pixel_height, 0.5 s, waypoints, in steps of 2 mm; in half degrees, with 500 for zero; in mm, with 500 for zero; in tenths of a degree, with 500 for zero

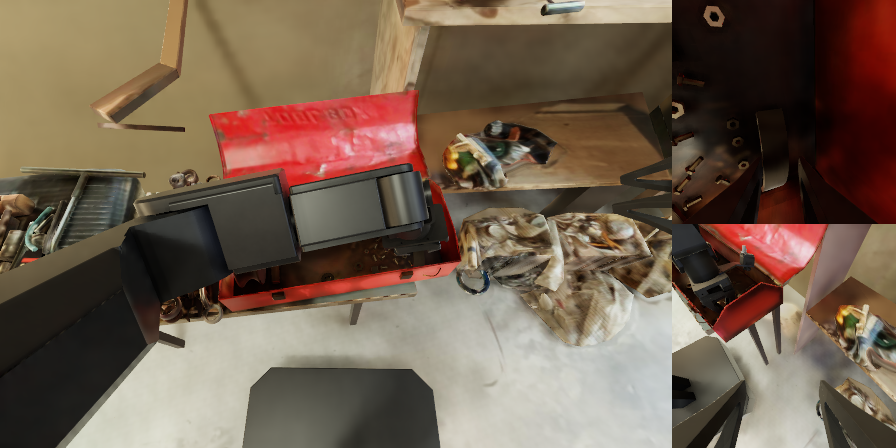R 396 326 237, -63 64 44, 57 0 82, 56. L 158 503 240, 36 93 0, 93 -36 0, 28. Base. Camera 1367, 0 87 50, 100 0 0

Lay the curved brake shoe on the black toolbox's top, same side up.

R629194521500500500499 L420249429500500500472 B500500500
